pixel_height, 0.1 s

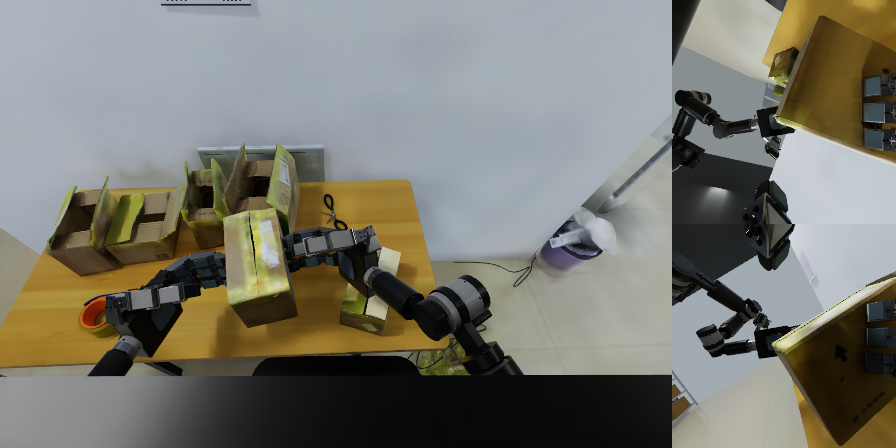R -84 577 335, -90 -21 -39, 32 -92 -24, 114, tips -110 -42 144, -162 -172 121, -135 -192 118, -109 -212 115. L -260 598 276, 97 -23 -4, 21 83 52, 114, tips -110 43 144, -158 170 122, -132 189 118, -107 210 115. Base. Head 0 54. Camera 860, 0 81 58, 100 0 0

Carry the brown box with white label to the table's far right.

R300255287500501500499t500500500i500500500m500500501 L212285267500501501500t501500500i500500500m500500500 B500500500 E500500
